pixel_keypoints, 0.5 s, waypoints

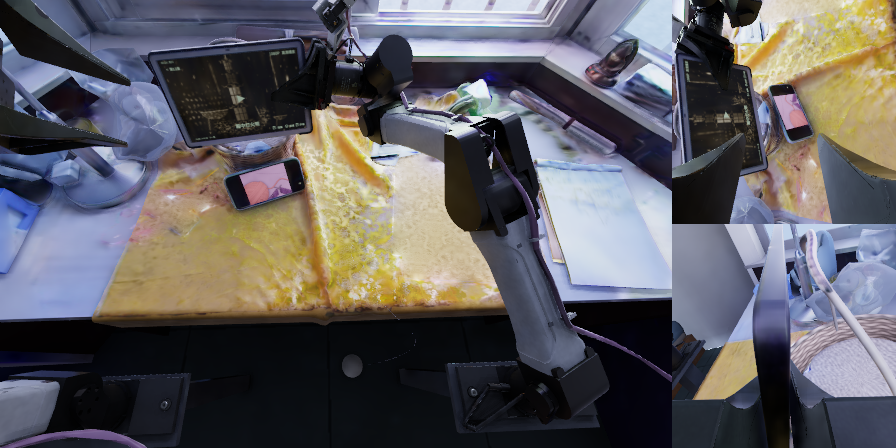R -104 -235 500, -97 1 -25, -19 -67 72, 10. L -215 -112 270, 82 4 57, -5 100 -1, 59. Camera 549, 2 -45 -89

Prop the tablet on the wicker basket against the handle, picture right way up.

R508334545446325559446322546 L104257499276392499281263499
